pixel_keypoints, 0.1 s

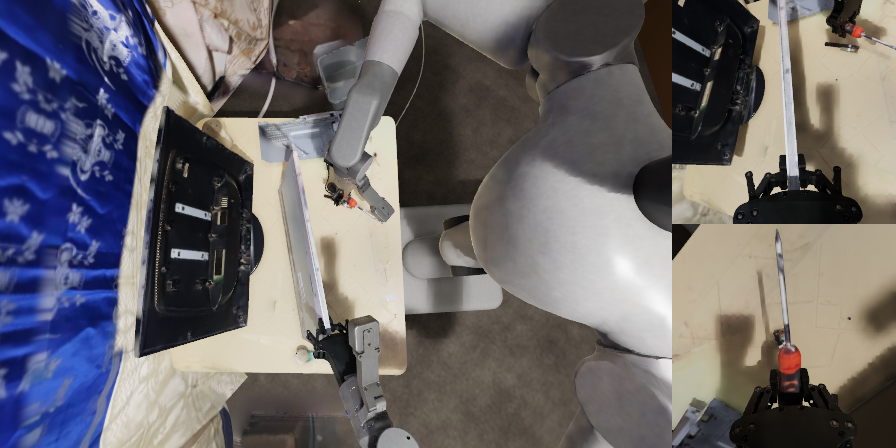R 25 -81 786, 1 20 98, -61 78 -16, 26. L -21 212 565, -39 -46 80, 92 -12 37, 12. Camera 839, 0 -20 -98

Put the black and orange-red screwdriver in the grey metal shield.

R501421509503441505499450510 L514726500495647496486651504
